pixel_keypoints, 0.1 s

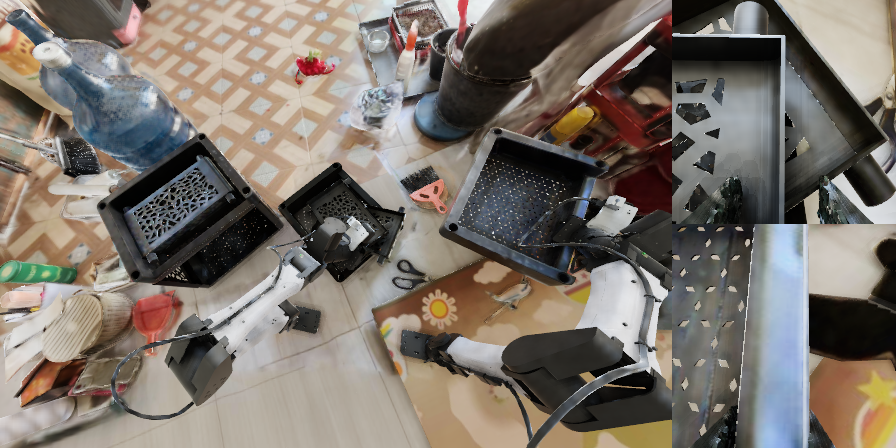R 610 4 572, 41 -34 85, 86 44 -24, 30. L 94 70 670, 78 -4 62, 48 67 -57, 39. Camera 777, -10 -33 -94

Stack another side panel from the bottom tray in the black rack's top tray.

R757530500725500494735504506 L500540504532537520528530487
